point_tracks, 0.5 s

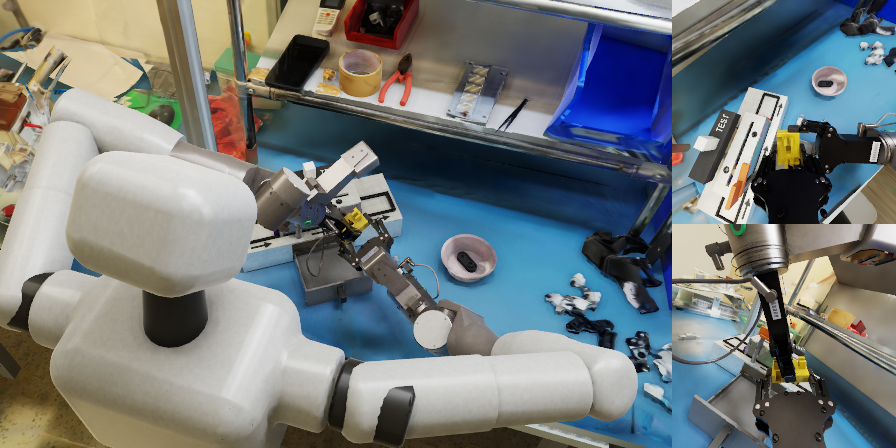R 36 13 1240, -55 -66 51, 76 -65 -3, 62. L 23 1 1232, 45 17 88, 58 69 -43, 40. Camera 1108, 0 -63 -78
0: (392.0, 275.6, 1.178)
1: (338.3, 245.0, 1.241)
2: (371.2, 217.1, 1.238)
10: (317.8, 212.7, 1.127)
11: (357.3, 235.8, 1.219)
12: (338.8, 213.8, 1.245)

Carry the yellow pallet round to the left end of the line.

0: (392.0, 275.6, 1.178)
1: (336.6, 246.4, 1.241)
2: (372.9, 215.7, 1.238)
10: (317.8, 212.7, 1.127)
11: (355.6, 233.8, 1.221)
12: (340.5, 215.8, 1.243)
